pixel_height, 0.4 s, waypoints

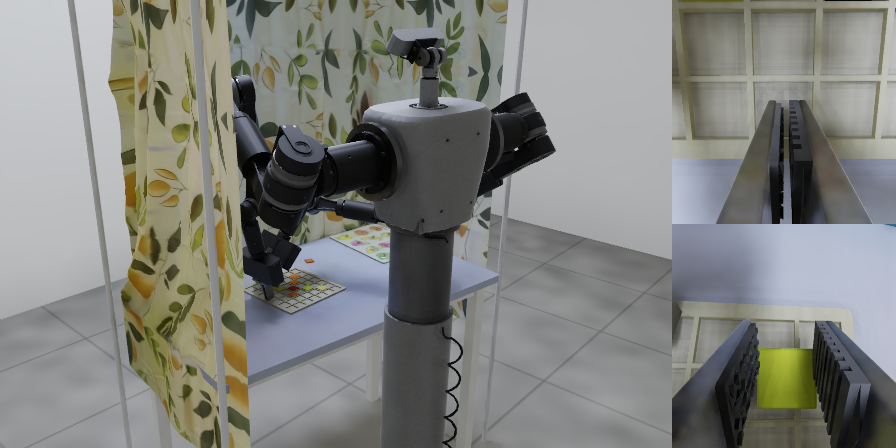R -229 834 1800, -48 78 -40, -72 -9 69, 24. L -197 854 1736, 17 97 18, 72 0 -69, 3. Camera 875, 0 34 94, 100 0 0

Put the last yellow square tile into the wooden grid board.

R263283030501500500495 L269295021500500500498
